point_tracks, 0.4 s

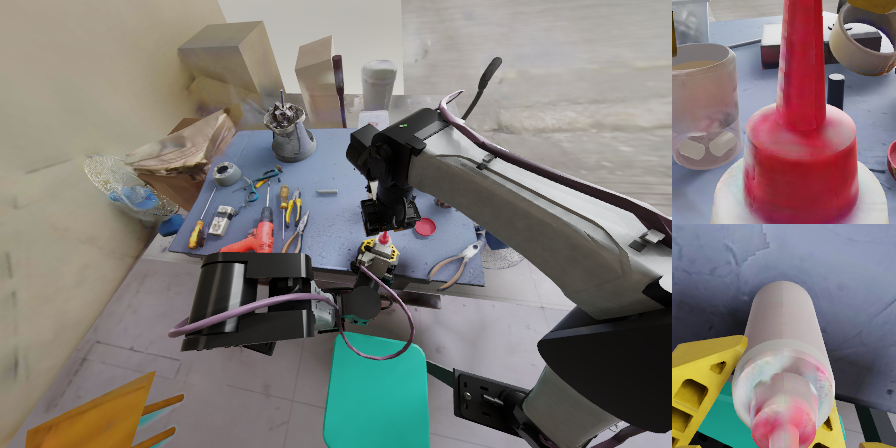R 112 12 454, 10 46 88, 98 -18 -2, 43. L 117 56 510, 41 -79 46, 91 30 -29, 41. Camera 568, -12 -48 -87
0: (392.5, 199.5, 0.348)
1: (371.2, 231.6, 0.455)
2: (398.3, 226.6, 0.453)
10: (365.6, 289.6, 0.455)
11: (393.2, 249.9, 0.501)
12: (370.3, 242.0, 0.519)

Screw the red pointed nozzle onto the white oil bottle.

0: (402.6, 187.5, 0.312)
1: (373.1, 218.5, 0.425)
2: (402.3, 213.9, 0.425)
10: (365.5, 289.6, 0.455)
11: (390.4, 249.0, 0.503)
12: (372.7, 242.9, 0.517)
